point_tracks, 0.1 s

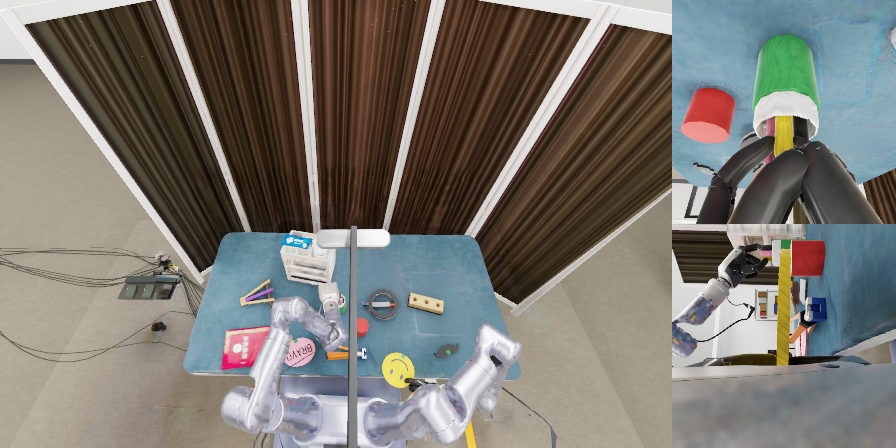R 258 592 1080, -80 -47 37, 1 62 78, 6, tips -11 100 105, -30 104 136, -31 74 86, -43 74 67, -58 71 57. L 0 326 1237, 49 47 73, -16 -78 61, 11, tips 17 98 110, 43 106 137, 34 77 77, 47 83 63, 62 81 51. Camera 1289, 0 -62 -79
0: (433.7, 402.6, 1.035)
1: (404.9, 379.8, 1.070)
2: (403.6, 381.1, 1.090)
3: (-0.011, 0.100, 0.105)
4: (-0.030, 0.104, 0.136)
5: (-0.031, 0.074, 0.086)
6: (-0.043, 0.074, 0.067)
7: (-0.058, 0.071, 0.057)
10: (321.2, 290.8, 1.150)
11: (335.4, 295.7, 1.247)
12: (336.5, 302.5, 1.228)
13: (0.017, 0.098, 0.110)
14: (0.043, 0.106, 0.137)
15: (0.034, 0.077, 0.077)
16: (0.047, 0.083, 0.063)
17: (0.062, 0.081, 0.051)

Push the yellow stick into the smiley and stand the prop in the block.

0: (433.7, 402.7, 1.035)
1: (404.7, 380.0, 1.072)
2: (403.7, 381.0, 1.088)
10: (321.3, 289.0, 1.138)
11: (335.8, 295.3, 1.232)
12: (336.5, 299.7, 1.220)
